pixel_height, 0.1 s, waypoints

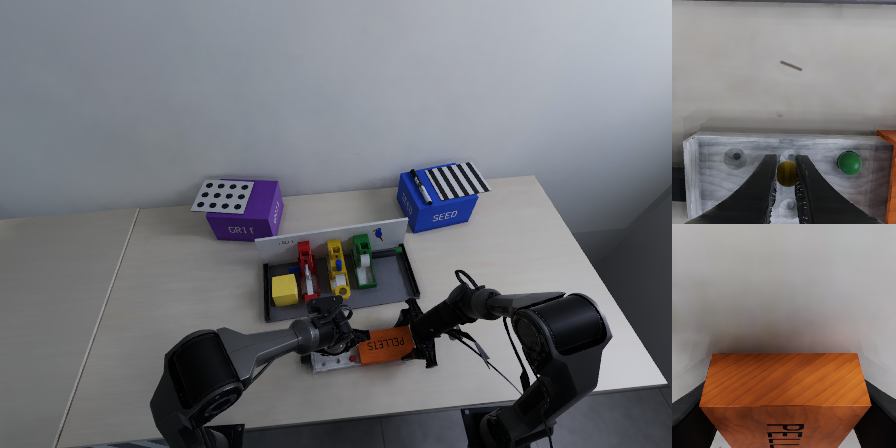R 142 857 293, -50 86 -7, 15 0 -99, 72. L -31 835 281, -4 98 17, 99 1 15, 12. Camera 874, -2 79 62, 100 3 0

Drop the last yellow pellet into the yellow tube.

R403340017500505499471 L335343050499500499496
